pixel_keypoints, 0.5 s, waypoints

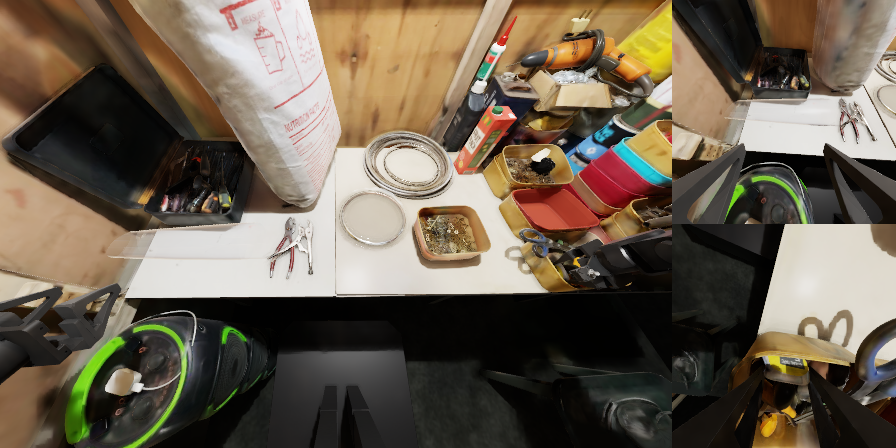R 606 126 532, -11 45 89, -33 -86 39, 47. L -397 109 312, -6 -44 89, 100 -6 4, 88. Base. Camera 576, 0 -50 -87

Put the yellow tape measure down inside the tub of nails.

R794548486738585492721554485 L132735501285600501210607501 B500500501
